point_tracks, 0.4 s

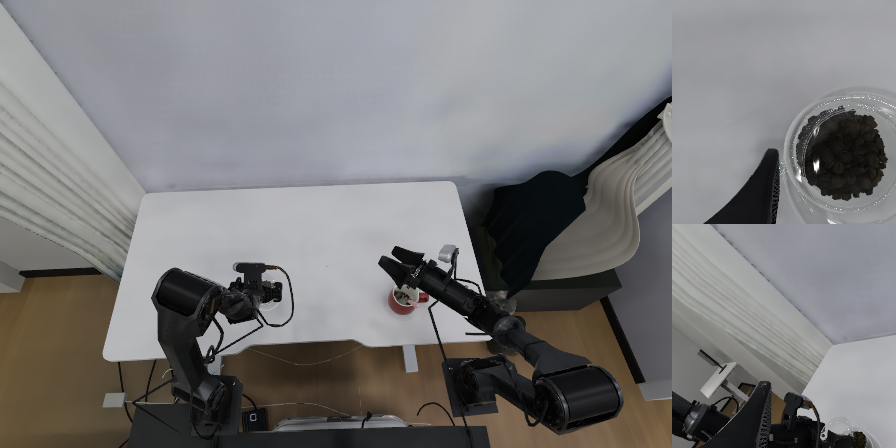R 127 74 830, -82 -50 26, 38 -14 91, 99. L -223 183 1077, -2 -7 100, 100 0 2, 90. Camera 1160, 1 -51 -86
0: (440.0, 285.9, 0.799)
1: (385.5, 263.0, 0.776)
2: (398.2, 251.1, 0.884)
10: (251.4, 297.6, 0.957)
11: (278.8, 286.7, 1.078)
12: (240.9, 286.7, 1.076)

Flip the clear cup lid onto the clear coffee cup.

0: (440.0, 285.9, 0.798)
1: (385.5, 263.2, 0.775)
2: (398.2, 251.1, 0.884)
10: (253.0, 298.2, 0.981)
11: (277.7, 286.8, 1.102)
12: (244.7, 287.4, 1.100)
